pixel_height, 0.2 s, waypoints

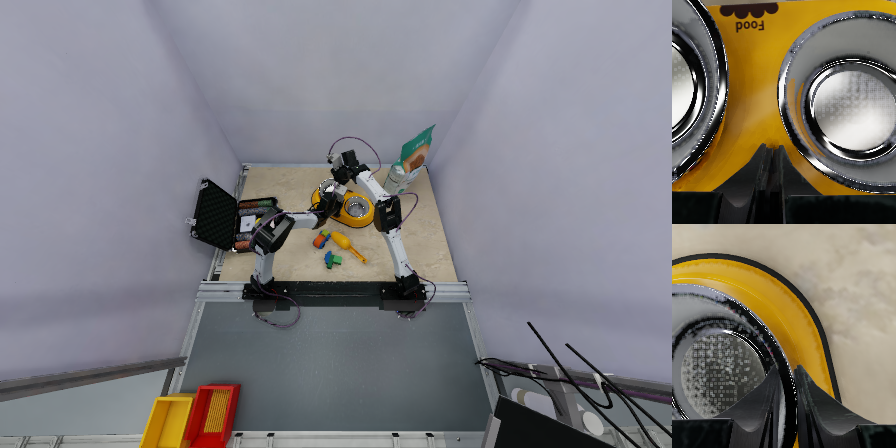R 7 874 739, -55 69 48, 66 0 75, 9. L 30 896 602, 50 43 75, 84 -1 -55, 0. Camera 959, 0 88 48, 100 0 0

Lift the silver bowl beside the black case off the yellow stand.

R342174157503500503491 L339210037492501507500
